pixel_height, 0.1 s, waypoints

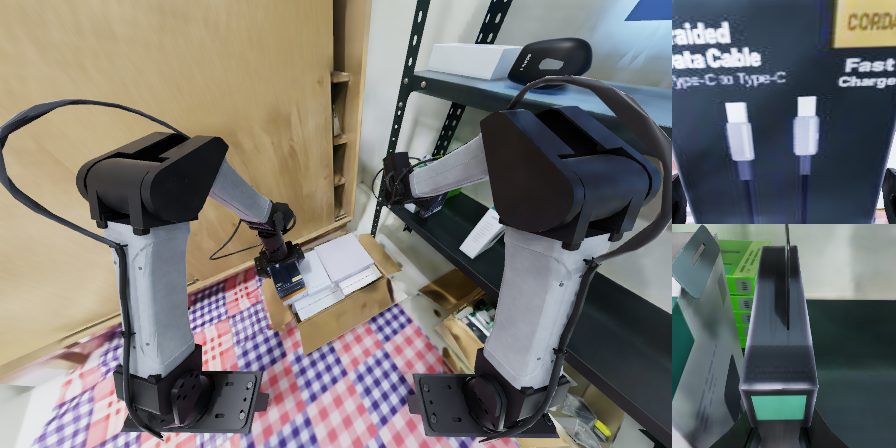R 303 356 483, 82 32 48, 51 -1 -86, 16. L -179 561 333, 0 100 -1, 89 0 46, 98. Camera 863, 0 72 70, 100 0 0

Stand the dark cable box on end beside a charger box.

R434193504499501499514 L284271295498500500468
